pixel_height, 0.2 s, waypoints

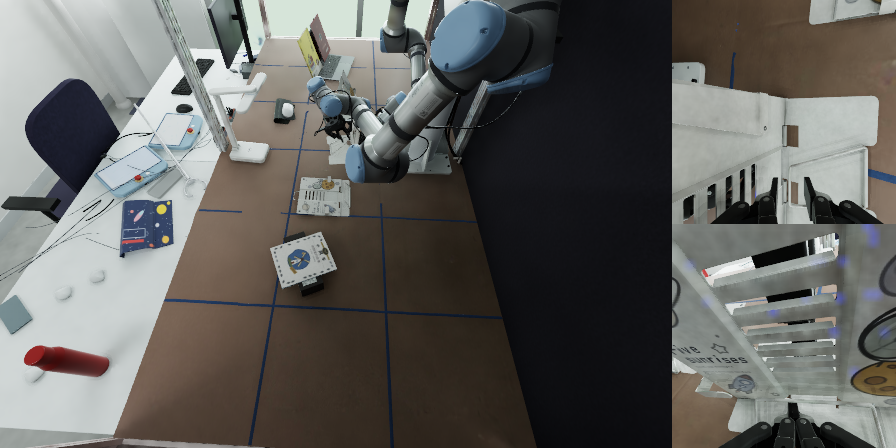R 99 990 1103, -69 64 -34, -22 27 94, 0. L 43 940 1117, 41 91 2, -91 41 -8, 32. Camera 1008, 0 84 55, 100 0 0

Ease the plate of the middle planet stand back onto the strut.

R356148016501500500499 L344127151500500512499
